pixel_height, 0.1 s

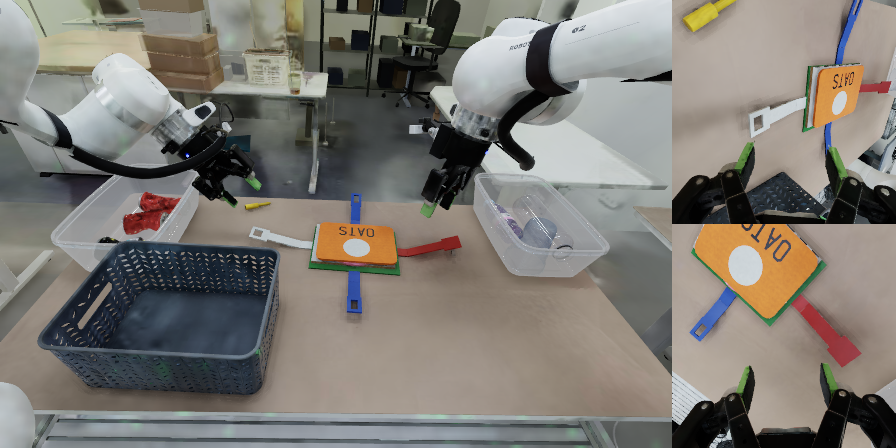R 228 392 567, -19 98 -5, 73 18 66, 70. L -184 426 639, 67 74 -4, 74 -67 -4, 70. Camera 555, 3 61 79, 100 -5 0

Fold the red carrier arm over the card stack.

R439211157509488490499 L247196129500500500499
